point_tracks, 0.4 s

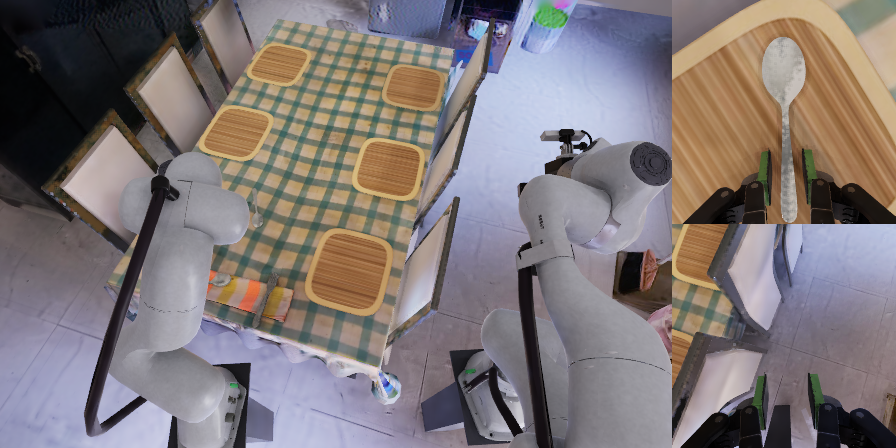R 464 -75 907, -1 4 100, 100 -5 1, 39. L -512 -49 1338, -22 27 94, 75 -57 34, 30. Camera 1134, -1 -51 -86
0: (562.1, 185.6, 0.787)
1: (519.3, 193.1, 0.907)
2: (543.9, 191.9, 0.907)
10: (184.4, 198.5, 1.225)
11: (195.8, 206.0, 1.346)
12: (183.2, 214.0, 1.329)

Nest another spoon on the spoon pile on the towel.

0: (562.1, 185.6, 0.787)
1: (519.1, 193.1, 0.907)
2: (544.1, 191.9, 0.908)
10: (183.1, 197.0, 1.215)
11: (191.1, 206.8, 1.331)
12: (186.0, 210.0, 1.324)
